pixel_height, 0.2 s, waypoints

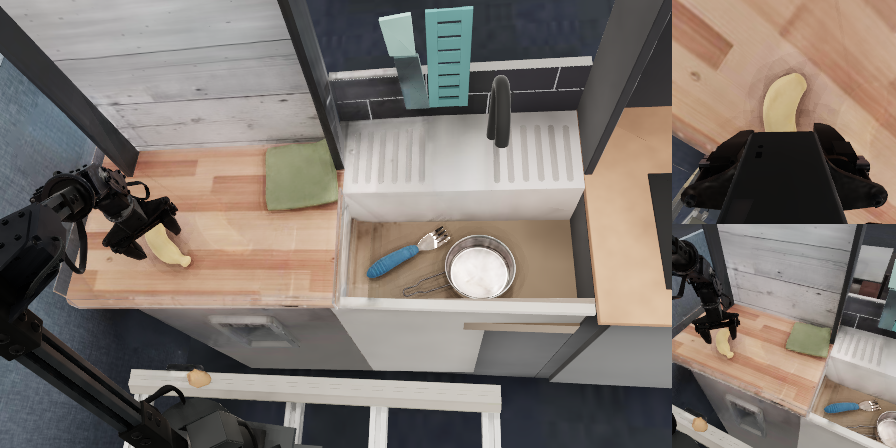R -373 659 301, 0 100 -1, 81 0 58, 46. Camera 802, -16 90 41, 98 18 0

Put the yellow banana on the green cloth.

R163245121500500500497
